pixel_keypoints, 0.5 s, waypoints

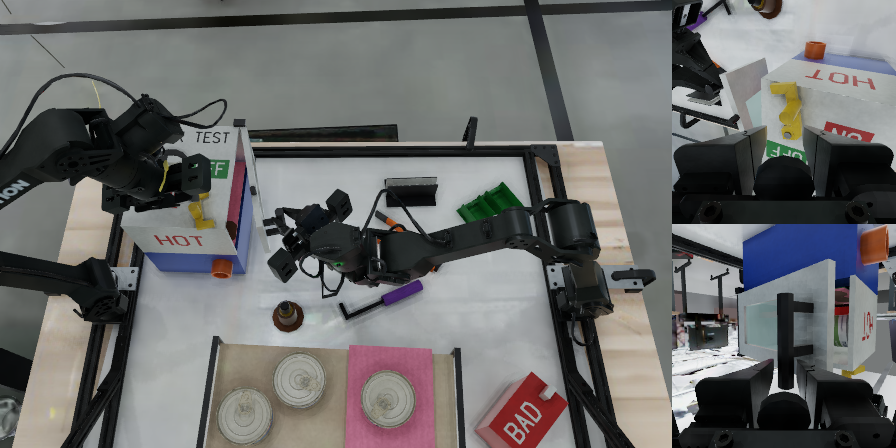R -95 -13 926, -74 -44 51, -64 69 -33, 19. L -245 -38 851, 35 25 90, -93 19 31, 29. Camera 1034, -1 -43 -90

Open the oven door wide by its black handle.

R515519511468468507456488509 L299429500339469499362460501
